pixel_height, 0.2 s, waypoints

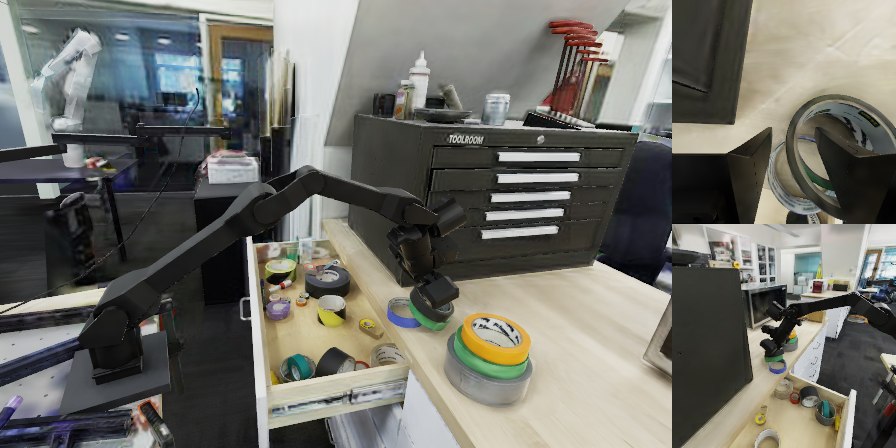R 220 391 658, 35 86 37, 36 24 -90, 40. Camera 459, 2 35 94, 100 -5 0

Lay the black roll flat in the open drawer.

R425287069499500500460
